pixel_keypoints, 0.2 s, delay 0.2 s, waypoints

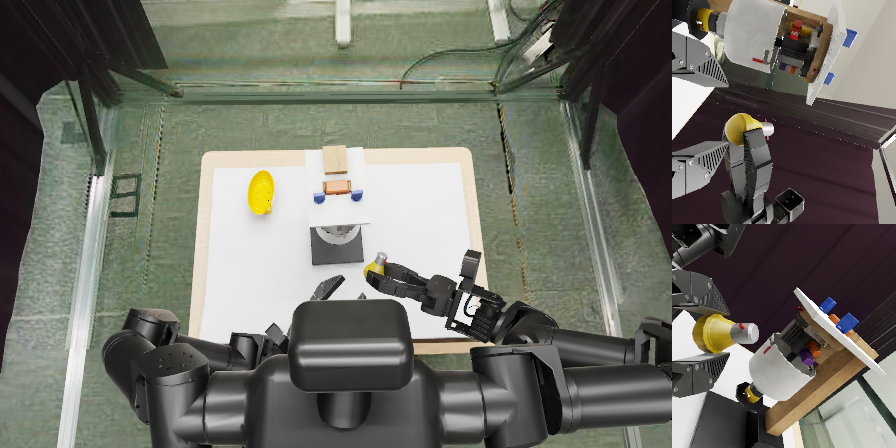R 87 107 1122, -89 -30 35, 44 -30 84, 44. L 36 143 1138, 67 -73 16, 69 53 -49, 62. Camera 1334, 1 -34 -94

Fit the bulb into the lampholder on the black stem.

R590601499534579504543566495 L467661500517616510489585514
